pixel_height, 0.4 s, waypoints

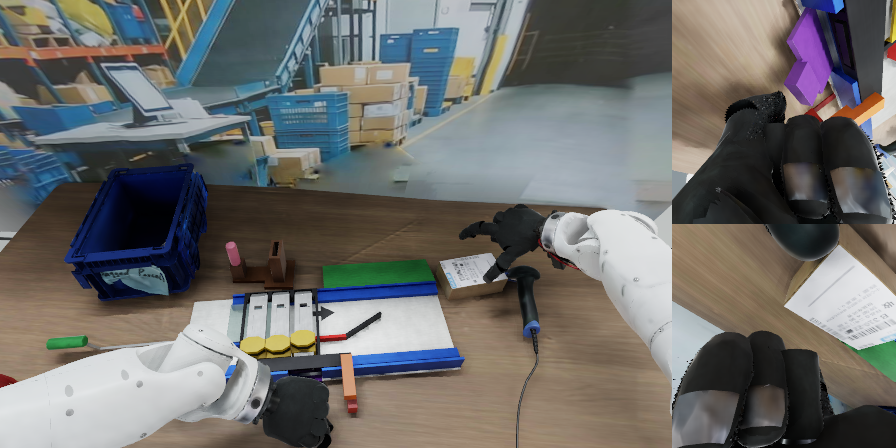R 326 608 494, -32 94 -10, 20 -4 -98, 91, tips -62 -87 189, -54 -207 189, -19 -128 102, 4 -122 105, 16 -120 95. L -47 664 194, -1 100 4, 100 1 7, 0, tips -1 132 184, -12 143 188, -21 118 118, -1 113 120, 10 115 110. Camera 684, 0 71 70, 100 1 0

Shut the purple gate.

R491258077500500500501t501500500i501501500r500500500 L309404039501499500500m500500500r500500500
